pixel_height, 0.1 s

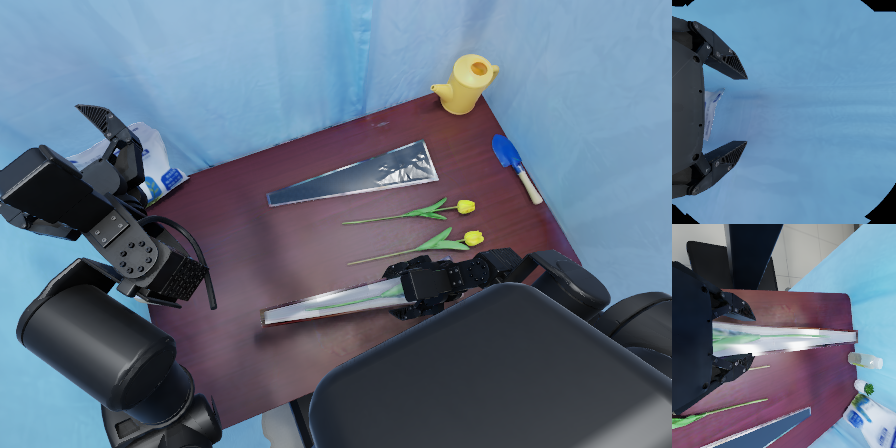R 114 741 70, -52 85 -10, -20 -1 98, 62. L -355 366 220, -74 5 67, 67 0 74, 108. Camera 836, 0 96 28, 100 0 0

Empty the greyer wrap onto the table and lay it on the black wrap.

R405286101498503506489 L037134470500500500500
